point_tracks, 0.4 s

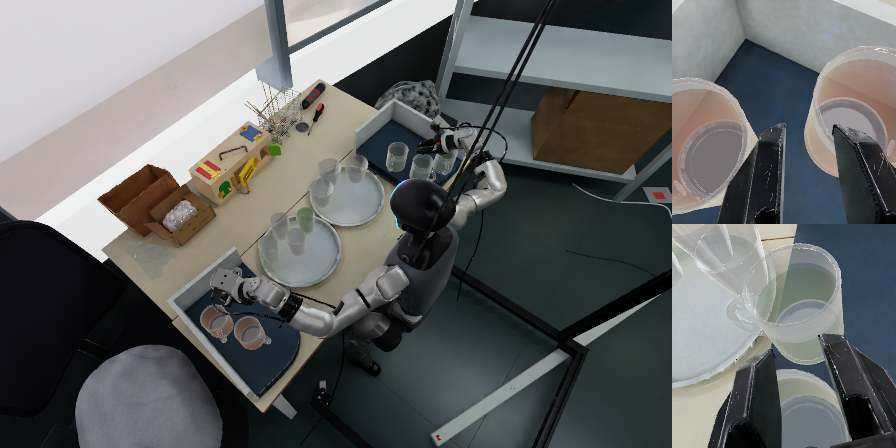R 287 -260 1311, -78 5 62, 34 -80 50, 23. L -310 189 1053, -74 15 65, 27 -82 51, 21. Camera 1164, 0 -52 -85
0: (453.6, 141.9, 1.236)
1: (418.1, 152.8, 1.300)
2: (421.0, 144.1, 1.322)
10: (249.7, 290.7, 0.975)
11: (226.8, 285.8, 1.063)
12: (220.5, 299.4, 1.042)

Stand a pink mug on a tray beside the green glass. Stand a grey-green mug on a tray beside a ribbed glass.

0: (458.2, 140.9, 1.238)
1: (423.1, 153.2, 1.303)
2: (425.9, 144.4, 1.326)
10: (245.3, 296.5, 0.967)
11: (220.5, 292.4, 1.050)
12: (214.8, 306.5, 1.029)
